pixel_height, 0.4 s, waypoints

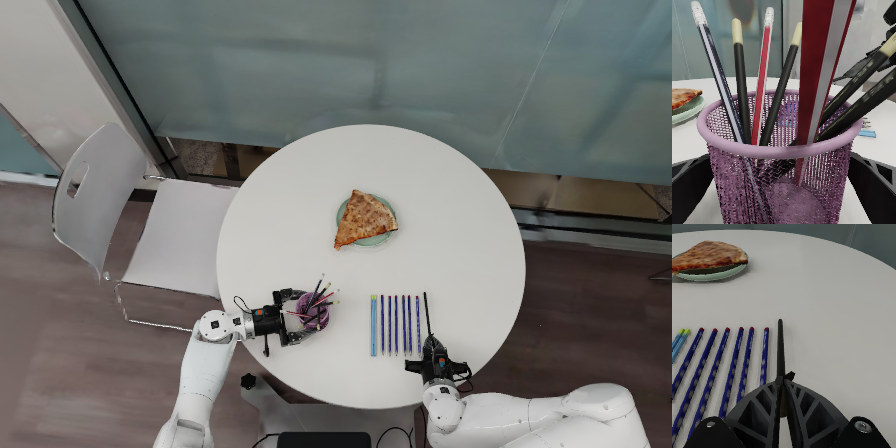R 216 1224 298, 3 54 84, 100 0 -4, 6. L -90 1244 374, 96 16 23, 23 0 -97, 86. Camera 1296, -2 89 46, 100 2 0

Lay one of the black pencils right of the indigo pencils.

R429349023499499500494 L312313052499500500459
